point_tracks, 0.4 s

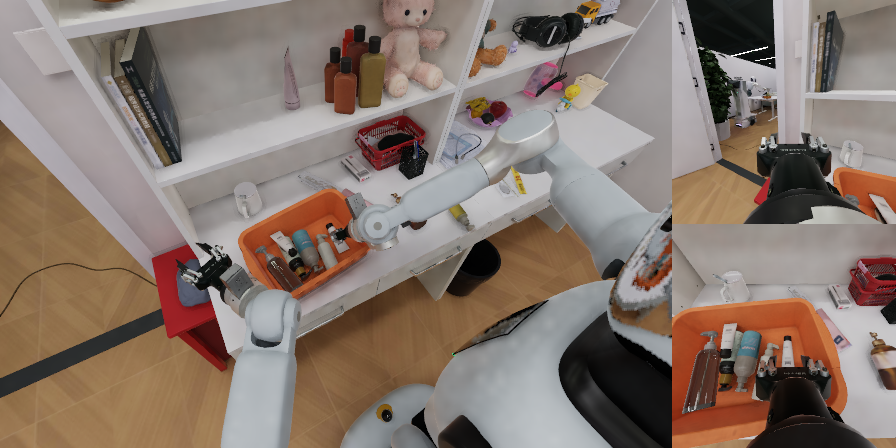R 15 28 1008, -27 9 96, 88 -37 29, 56. L -352 68 744, -78 -36 50, 61 -63 49, 56. Camera 895, 0 -61 -79
0: (352.6, 230.2, 0.893)
1: (330.0, 237.3, 0.997)
2: (350.8, 228.3, 1.019)
10: (218.0, 275.1, 0.683)
11: (201.1, 242.2, 0.762)
12: (174.3, 263.7, 0.725)

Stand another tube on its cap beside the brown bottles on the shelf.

0: (348.0, 232.1, 0.934)
1: (326.9, 238.8, 1.039)
2: (347.0, 230.1, 1.060)
10: (218.1, 275.1, 0.684)
11: (201.1, 242.1, 0.763)
12: (174.3, 263.7, 0.725)
